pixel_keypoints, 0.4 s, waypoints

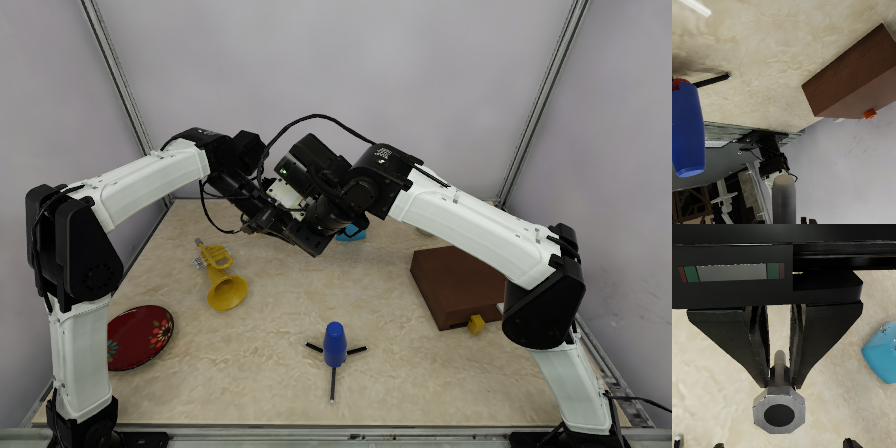R -55 12 597, -37 22 90, 53 -75 40, 50. L -87 25 655, 70 65 30, 52 -75 40, 12. Camera 659, 0 -77 -64

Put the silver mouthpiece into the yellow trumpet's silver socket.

R485495549455537542474498537 L411459500460513496455525504
